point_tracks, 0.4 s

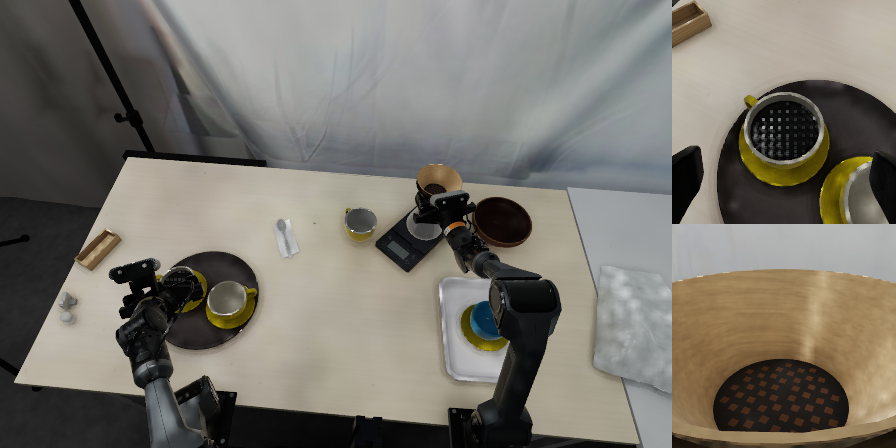R 259 -77 1086, -25 -67 70, 97 -19 16, 72. L -374 142 902, -26 -19 95, 94 -28 20, 99. Camera 1023, 2 -56 -83
0: (453.6, 225.4, 1.002)
1: (417.1, 198.3, 1.078)
2: (449.4, 192.2, 1.093)
10: (159.0, 309.3, 0.789)
11: (194.1, 279.8, 0.915)
12: (139.2, 296.6, 0.890)

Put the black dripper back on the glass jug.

0: (451.8, 231.5, 1.022)
1: (417.1, 203.4, 1.097)
2: (447.1, 197.5, 1.110)
10: (159.0, 309.2, 0.789)
11: (194.3, 279.7, 0.915)
12: (139.0, 296.6, 0.890)
